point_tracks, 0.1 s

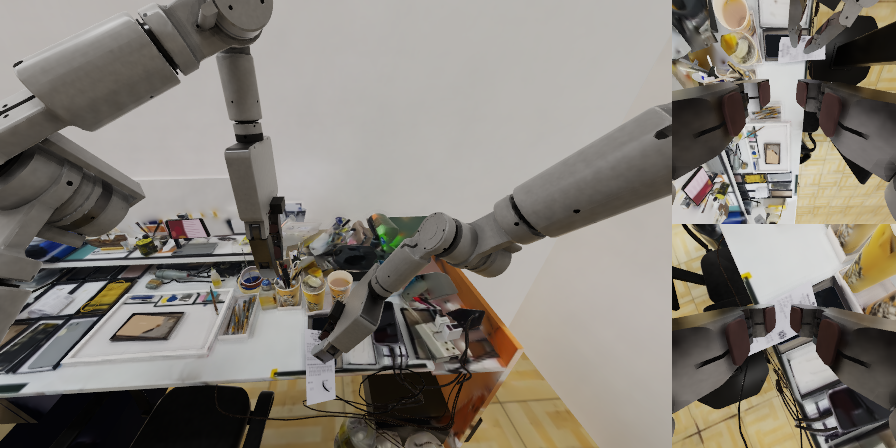R -40 323 606, -43 69 58, 38 -44 81, 32. L -148 99 543, 2 87 49, 1 49 -87, 49. Base. Camera 635, -1 -87 -49
0: (341.0, 326.3, 0.536)
1: (316.5, 354.9, 0.584)
2: (325.1, 337.7, 0.627)
10: (265.2, 221.1, 0.484)
11: (270.2, 275.5, 0.513)
12: (276.8, 256.5, 0.573)
base: (0.000, 0.000, 0.000)

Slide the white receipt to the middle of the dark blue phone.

0: (340.6, 326.1, 0.537)
1: (316.6, 354.3, 0.587)
2: (325.1, 337.6, 0.628)
10: (265.2, 221.0, 0.485)
11: (270.2, 275.4, 0.513)
12: (276.7, 256.6, 0.573)
